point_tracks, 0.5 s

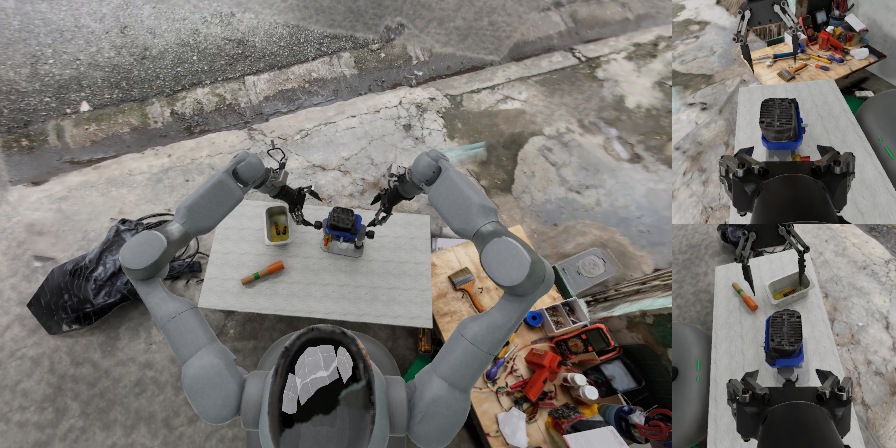R 112 -30 1146, -47 39 79, 20 -83 53, 88. L -59 -35 1172, 66 41 64, -20 90 -38, 96. Camera 1553, 1 -39 -92
0: (391.4, 198.8, 1.051)
1: (367.4, 228.7, 1.118)
2: (372.2, 202.2, 1.175)
10: (292.5, 197.6, 1.095)
11: (314.7, 229.4, 1.150)
12: (322.1, 198.7, 1.194)

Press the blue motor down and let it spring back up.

0: (391.3, 198.9, 1.051)
1: (367.3, 228.7, 1.118)
2: (372.2, 202.2, 1.175)
10: (292.9, 196.9, 1.093)
11: (315.3, 228.6, 1.148)
12: (322.8, 197.7, 1.191)
